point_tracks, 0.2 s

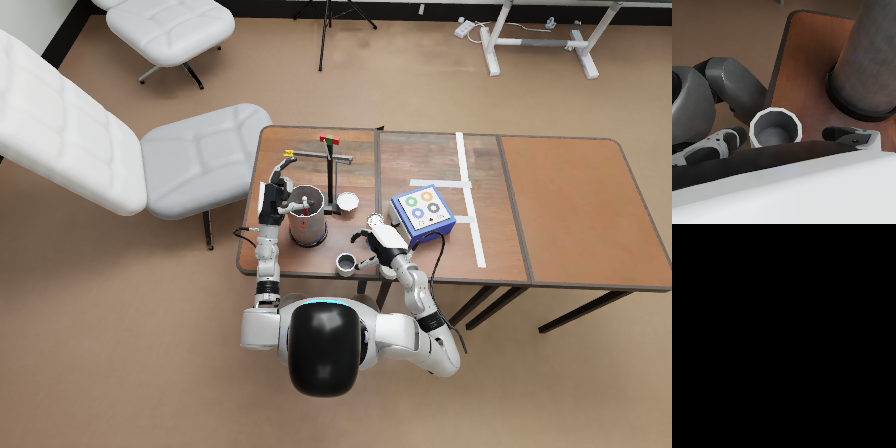R 59 84 1071, -78 34 52, -12 -90 42, 67, tips -20 94 174, -20 175 178, -20 111 95, -39 113 88, -57 125 83. L -90 -110 964, 88 -38 -28, -38 -92 5, 104, tips 4 71 174, 4 198 174, 13 112 98, 34 115 95, 53 125 92. Camera 1067, 0 -49 -87
0: (392.1, 239.7, 1.009)
1: (358.6, 267.3, 1.053)
2: (354.3, 239.4, 1.089)
3: (-0.020, 0.094, 0.174)
4: (-0.020, 0.175, 0.178)
5: (-0.020, 0.111, 0.095)
6: (-0.039, 0.113, 0.088)
7: (-0.057, 0.125, 0.083)
10: (263.5, 200.1, 0.998)
11: (292.8, 160.2, 0.967)
12: (310.6, 203.8, 0.961)
13: (0.004, 0.071, 0.174)
14: (0.004, 0.198, 0.174)
15: (0.013, 0.112, 0.098)
16: (0.034, 0.115, 0.095)
17: (0.053, 0.125, 0.092)

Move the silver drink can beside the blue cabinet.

0: (398.8, 227.9, 0.987)
1: (367.2, 258.5, 1.040)
2: (361.4, 227.3, 1.076)
4: (-0.020, 0.174, 0.178)
10: (263.5, 200.1, 0.998)
11: (292.7, 160.1, 0.967)
12: (310.5, 203.8, 0.961)
